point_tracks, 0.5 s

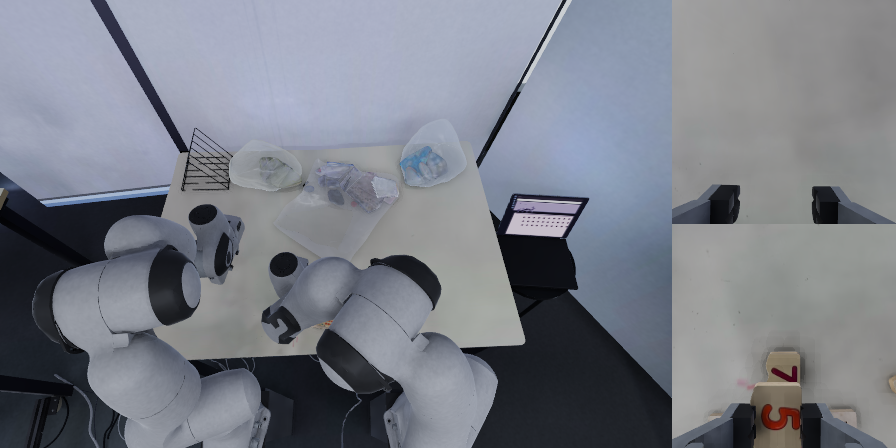R -128 230 1127, -1 47 88, 21 -86 46, 24. L -326 111 1148, 1 48 88, 21 -86 47, 41. Camera 1158, -1 -48 -88
0: (290.7, 285.9, 1.021)
1: (292.8, 305.3, 1.117)
2: (296.6, 291.6, 1.137)
10: (221.7, 242.6, 1.043)
11: (235.9, 250.6, 1.163)
12: (229.2, 268.0, 1.134)

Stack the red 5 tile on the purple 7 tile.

0: (289.3, 285.3, 1.023)
1: (292.3, 304.1, 1.119)
2: (295.8, 291.8, 1.138)
10: (221.7, 242.7, 1.043)
11: (235.9, 250.7, 1.162)
12: (229.2, 268.2, 1.134)
